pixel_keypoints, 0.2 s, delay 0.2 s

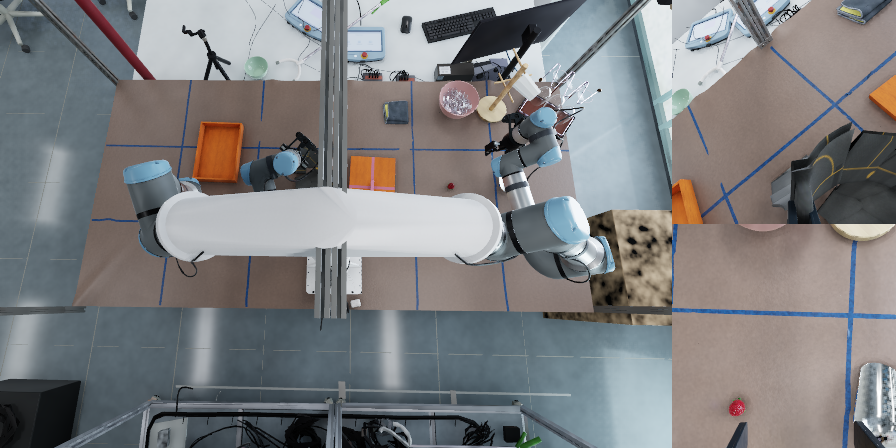R 698 -307 1452, -8 20 98, 100 -2 9, 87. L -162 -287 1374, 2 -29 96, 76 63 18, 12. Camera 1576, -1 -23 -97

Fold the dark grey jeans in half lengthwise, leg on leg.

L463386402467392413463387415
